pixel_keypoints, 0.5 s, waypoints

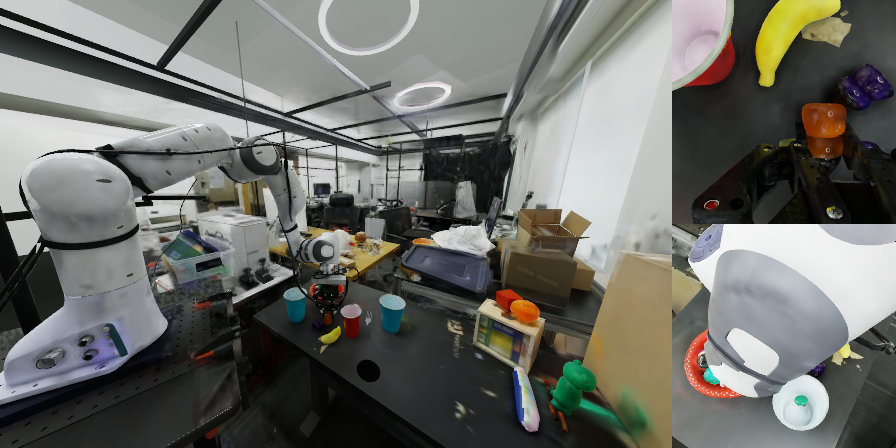R -31 386 784, -2 99 -15, -100 -1 8, 32. Camera 559, -1 -98 -21

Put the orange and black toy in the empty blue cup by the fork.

R496553455498598468492597470
